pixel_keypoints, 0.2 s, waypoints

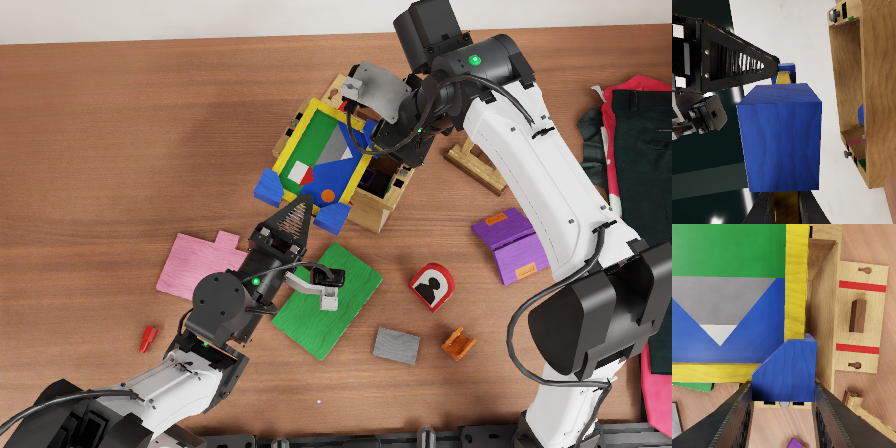R 67 -115 768, -34 13 93, 44 -85 28, 35. L -41 -26 746, 48 -82 29, -16 25 96, 12. Camera 896, 0 -36 -93

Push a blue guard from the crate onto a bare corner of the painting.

R591327499542378504548359492 L421585495466471487467464502
